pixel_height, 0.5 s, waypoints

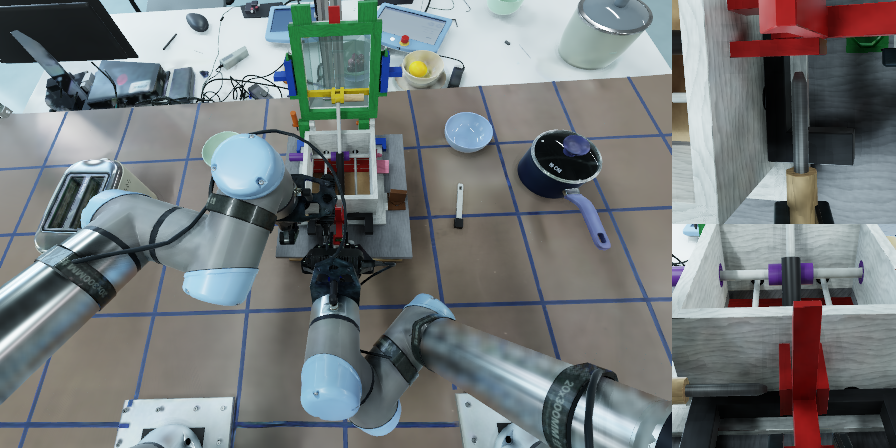R -28 593 235, 1 49 87, 100 1 -2, 25. L -119 587 284, 0 97 26, -1 26 -97, 13. Camera 795, -5 91 41, 100 6 0

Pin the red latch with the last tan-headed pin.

R339239202499500499475 L299217209500501499487
